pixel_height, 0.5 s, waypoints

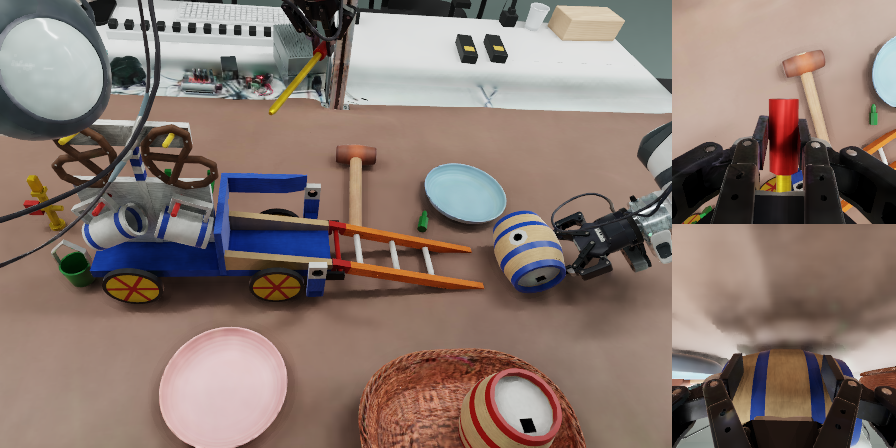R 531 716 573, -75 66 -7, 9 1 -100, 74. L 19 411 805, 17 96 21, 94 -10 -32, 22. Camera 745, 8 75 66, 99 -10 0

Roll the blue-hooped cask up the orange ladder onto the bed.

R535260033499503499499 L328034388496526507478
